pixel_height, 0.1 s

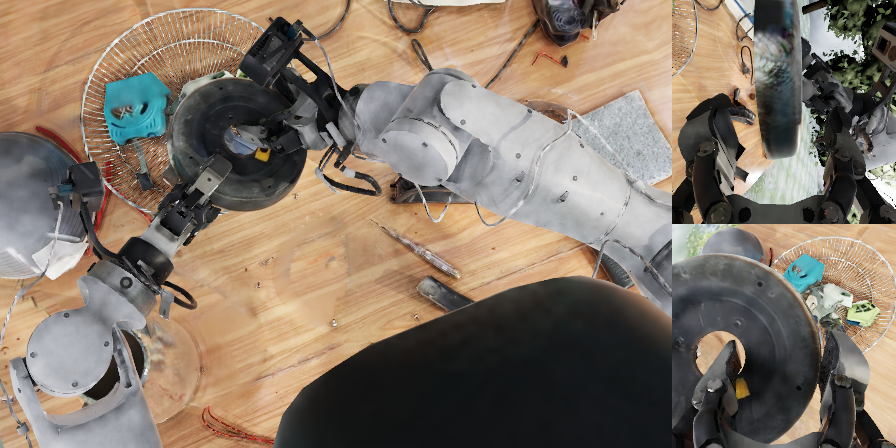R -90 828 328, -78 56 29, 50 26 83, 69. L -140 803 238, 49 26 83, 35 -93 9, 74. Camera 1110, 0 97 22, 100 0 0

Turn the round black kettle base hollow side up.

R260111282500500500460 L213177306500500500459
